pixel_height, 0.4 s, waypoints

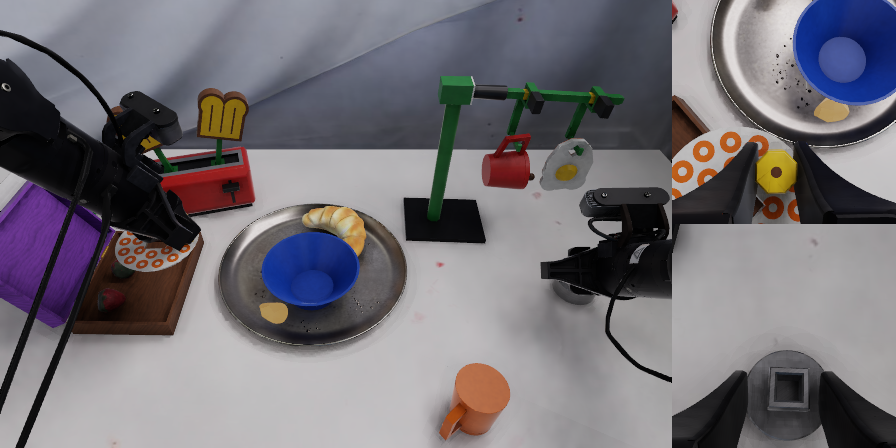R 316 450 387, 2 77 64, 100 0 -2, 39. L -177 343 367, 35 86 36, 72 0 -69, 19. Camera 497, -1 68 73, 100 1 0

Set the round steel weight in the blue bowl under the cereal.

R584271041501501500499 L181225154500500500481
